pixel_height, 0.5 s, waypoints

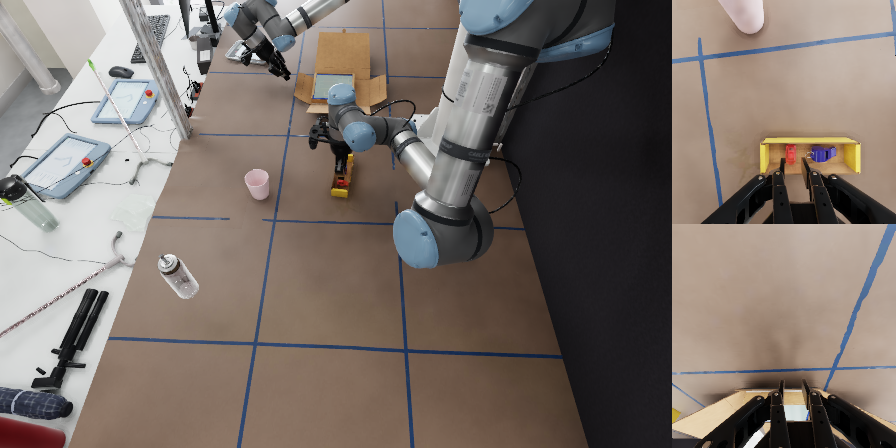R -211 965 1433, 57 82 -3, 6 0 100, 30. L 14 961 877, 0 100 0, 16 0 99, 29. Camera 1020, 0 82 57, 100 1 0

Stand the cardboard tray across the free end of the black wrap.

R287075055500500500501 L341173063
